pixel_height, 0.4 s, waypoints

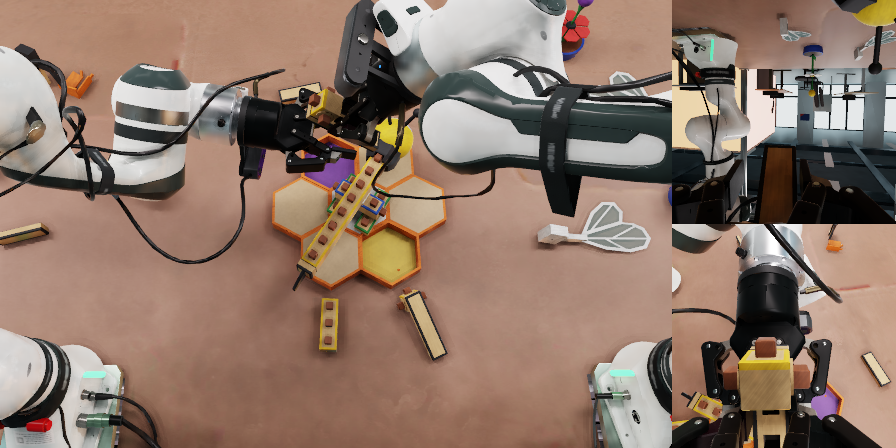R -7 698 431, -57 82 10, 15 -2 99, 32. L 14 737 422, 99 11 -13, 13 1 99, 51. Camera 1042, -1 93 36, 100 2 0

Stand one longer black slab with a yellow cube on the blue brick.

R339121344499499500468 L363139297503501499501
